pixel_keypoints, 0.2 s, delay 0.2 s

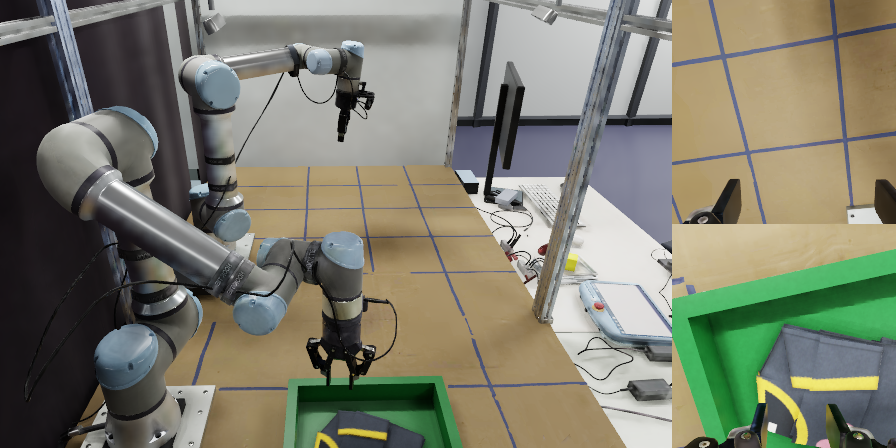R 8 323 977, -2 91 41, 98 9 -16, 44. L 22 -308 1700, -10 85 52, -12 51 -85, 87. Camera 903, 0 -88 -48

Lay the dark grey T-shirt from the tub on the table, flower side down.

R502704521488771517515774523 L511319519505375519509360518
